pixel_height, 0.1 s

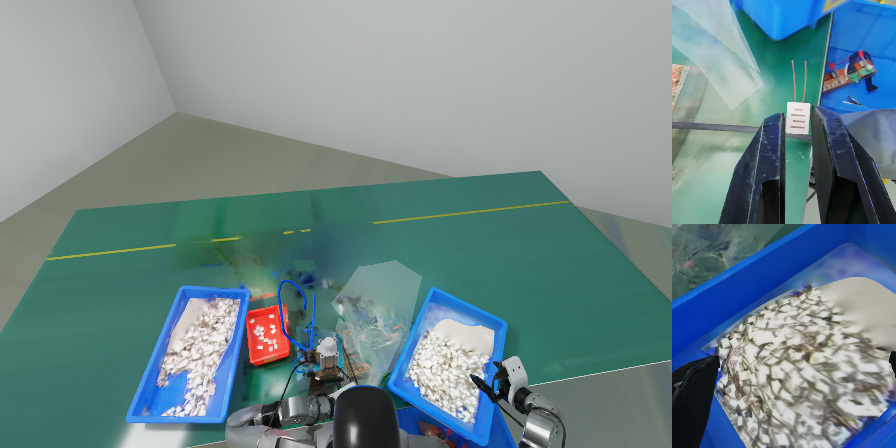R 438 877 247, -36 59 72, 92 9 38, 82. L 95 1006 193, 79 57 22, 33 -9 -94, 9. Camera 1094, 2 74 67, 100 -2 0

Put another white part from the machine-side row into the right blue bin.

R485370217500500500500 L365401092500504500491
